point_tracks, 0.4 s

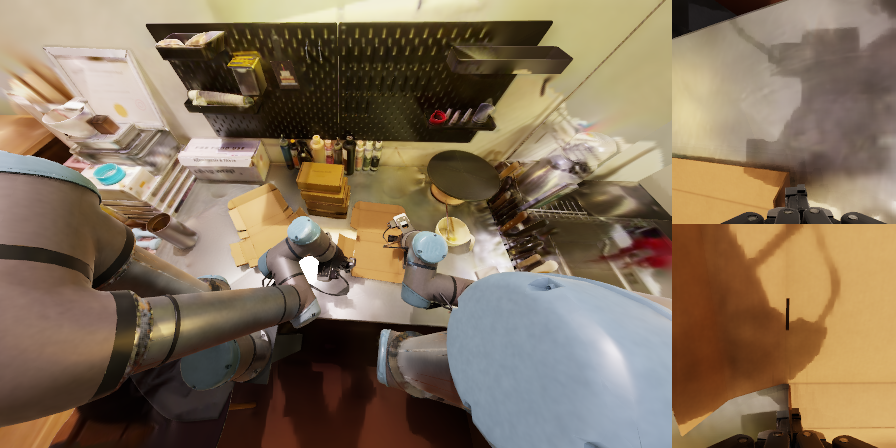R 263 63 767, 10 1 99, -99 -14 10, 3. L 42 171 715, 43 51 75, -89 10 45, 0. Camera 748, -2 -50 -87
0: (409.0, 241.8, 0.647)
1: (403.4, 239.7, 0.766)
2: (397.7, 238.9, 0.768)
10: (333.1, 257.2, 0.626)
11: (344.7, 269.0, 0.720)
12: (349.6, 269.1, 0.711)

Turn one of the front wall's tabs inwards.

0: (409.0, 241.8, 0.647)
1: (405.3, 240.0, 0.765)
2: (395.8, 238.6, 0.769)
10: (335.9, 257.1, 0.622)
11: (347.2, 269.0, 0.716)
12: (352.1, 269.0, 0.707)
